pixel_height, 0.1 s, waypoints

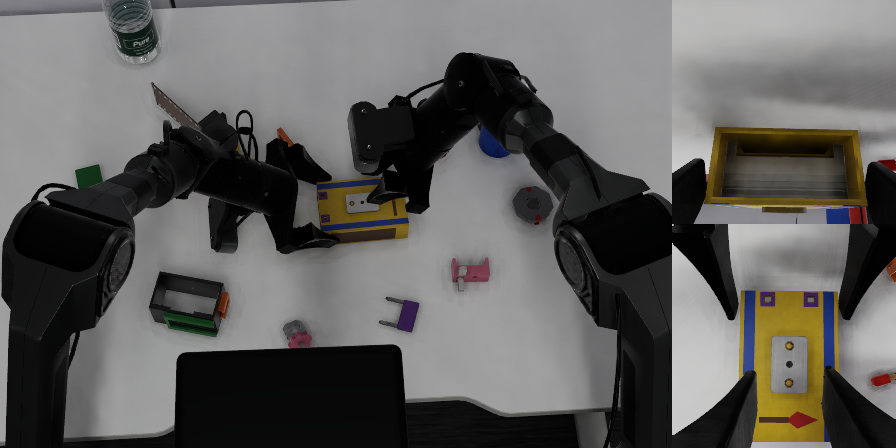R 48 1054 581, -48 87 -6, -12 0 99, 34. L -16 1116 576, 70 71 8, -11 0 99, 82. Camera 1144, 0 89 45, 100 0 0

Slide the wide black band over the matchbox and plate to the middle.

R376183089500501500499 L315206039501501499499
